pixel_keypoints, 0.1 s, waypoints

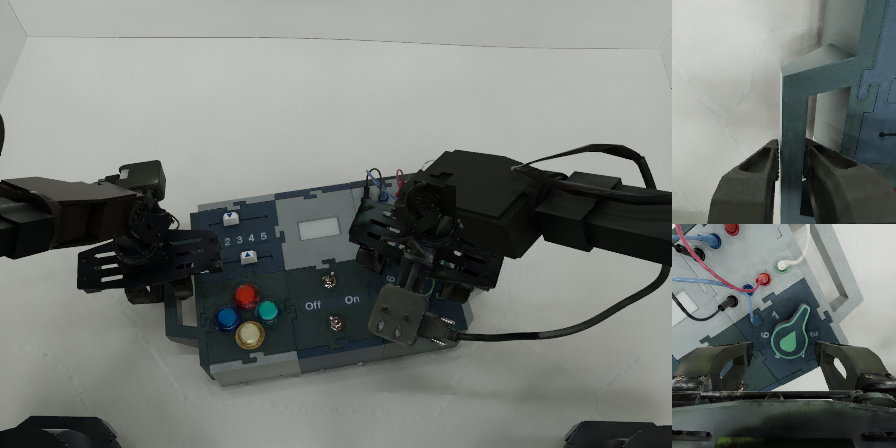R 88 58 676, -2 45 89, 93 35 -16, 67. L -199 83 717, 1 47 88, 99 -15 7, 14. Camera 750, 0 -46 -89

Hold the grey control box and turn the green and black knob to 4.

R594519530546566525615607523 L306542500344603499327607501
